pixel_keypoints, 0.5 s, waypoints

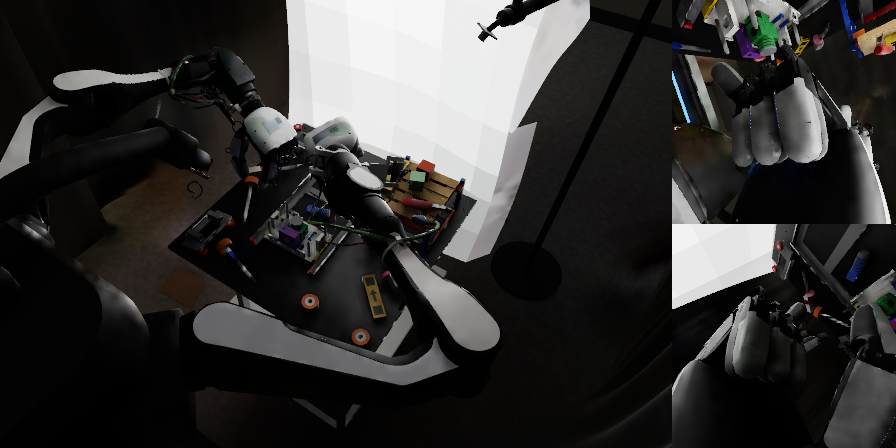R -1 -89 1007, -28 43 86, 20 90 -38, 50, tips 35 108 72, 37 33 78, 23 74 6, 39 72 -7, 54 70 -19. L -174 -95 1105, -45 89 8, 84 45 -29, 30, tips 36 -102 74, 36 -46 77, 19 -74 13, 34 -73 -1, 49 -73 -14. Camera 899, 0 -64 -77

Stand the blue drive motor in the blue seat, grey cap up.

R524393593498429576490461565t500501500i500499500 L443354500430439500409423501t500500500i500499500l500500500
